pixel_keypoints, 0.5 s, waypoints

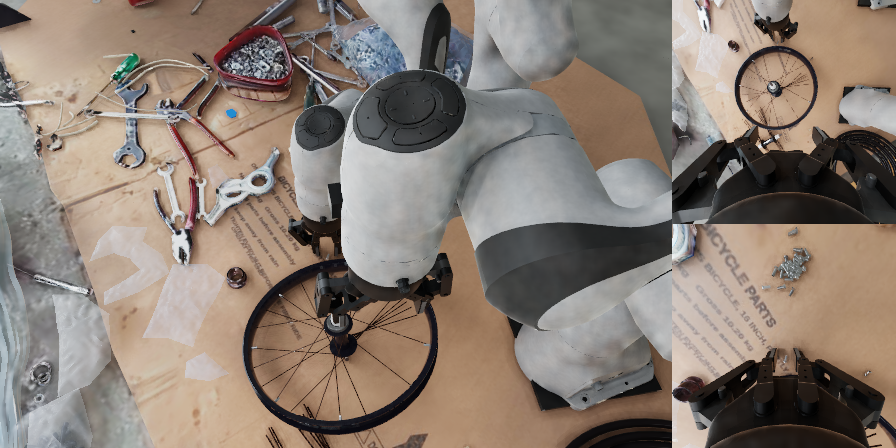R -17 44 976, 2 54 84, 100 0 -2, 26. L 51 101 607, 1 53 85, 99 -15 8, 85. Camera 861, 0 -55 -84

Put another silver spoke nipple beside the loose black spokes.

R490484498480538497501538498
